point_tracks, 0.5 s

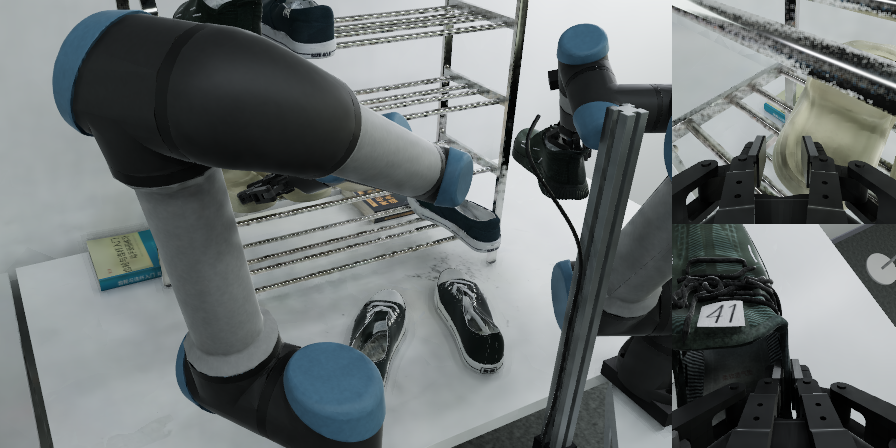R 467 -137 1294, 29 50 82, 96 -15 -25, 5. L -142 -55 1168, -81 26 53, 38 -46 81, 27. Camera 787, 0 -87 -49
0: (582.1, 112.1, 1.196)
1: (574.9, 153.3, 1.298)
2: (588.9, 150.9, 1.291)
10: (308.2, 170.6, 1.105)
11: (259.5, 186.0, 1.187)
12: (246.3, 197.6, 1.149)

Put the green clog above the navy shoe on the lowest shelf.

0: (582.1, 112.1, 1.196)
1: (576.4, 153.0, 1.297)
2: (587.4, 151.1, 1.292)
10: (302.6, 173.2, 1.111)
11: (254.4, 188.3, 1.194)
12: (241.1, 199.9, 1.155)
